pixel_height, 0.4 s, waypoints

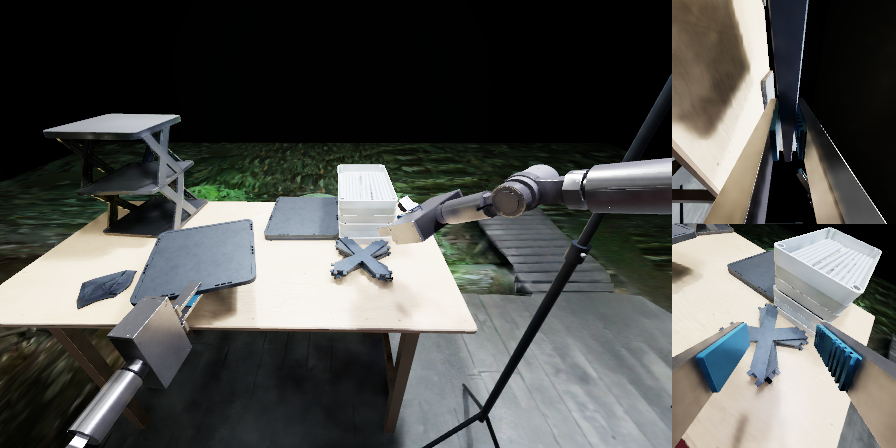R 139 369 571, -40 60 70, 79 -17 59, 58. L -303 437 418, 13 1 99, -2 -100 1, 11. Base. Camera 545, 0 54 84, 100 0 0

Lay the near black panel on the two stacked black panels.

R393225177500500500501 L195291108500500500489 B511496488
